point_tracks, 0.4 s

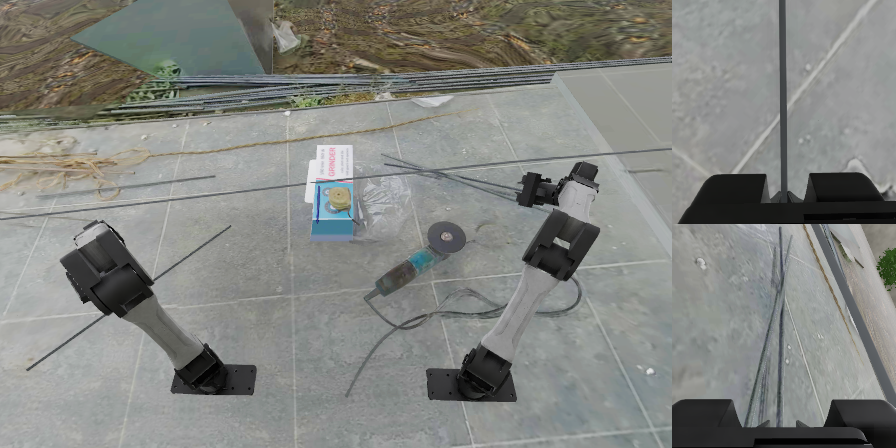R 566 -110 1143, -51 -26 82, 19 -96 -18, 26. L -550 180 1043, -23 72 65, -70 -59 41, 5. Camera 946, -3 -57 -82
0: (559.3, 195.9, 1.045)
1: (518.1, 195.5, 1.147)
2: (522.2, 180.9, 1.139)
10: (134.8, 259.9, 0.965)
11: (137.8, 285.2, 1.048)
12: (142.0, 291.1, 1.038)

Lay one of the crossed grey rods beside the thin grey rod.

0: (545.1, 195.2, 1.083)
1: (505.0, 193.7, 1.181)
2: (509.3, 179.8, 1.172)
10: (134.1, 258.7, 0.947)
11: (137.7, 285.6, 1.028)
12: (141.1, 290.4, 1.020)
